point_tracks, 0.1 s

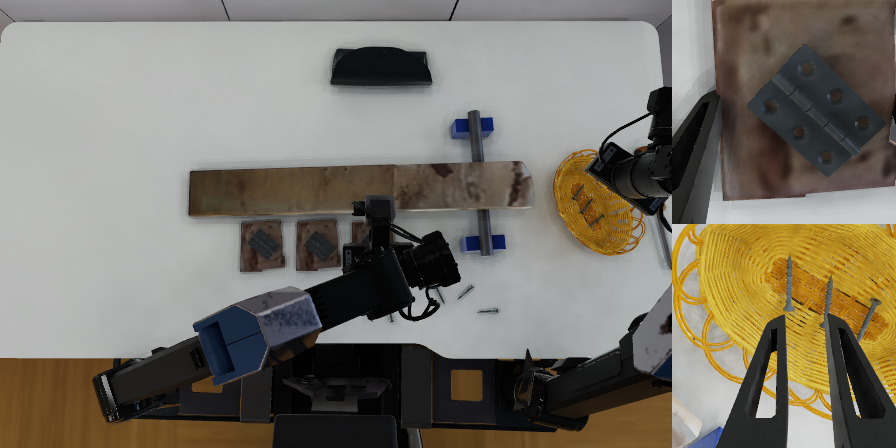R 415 -64 758, 13 -2 99, 79 60 -9, 19. L 64 38 830, 0 -24 97, 100 -2 0, 72. Camera 840, 0 -14 -99
0: (646.9, 176.5, 0.639)
1: (597.4, 174.5, 0.760)
2: (618.6, 189.5, 0.756)
10: (381.0, 270.5, 0.713)
11: (401.8, 246.4, 0.830)
12: (346.8, 247.3, 0.830)

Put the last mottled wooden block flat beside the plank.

0: (646.7, 176.4, 0.639)
1: (597.2, 174.5, 0.760)
2: (618.5, 189.6, 0.757)
10: (381.0, 270.5, 0.713)
11: (398.6, 246.5, 0.830)
12: (350.0, 247.3, 0.830)
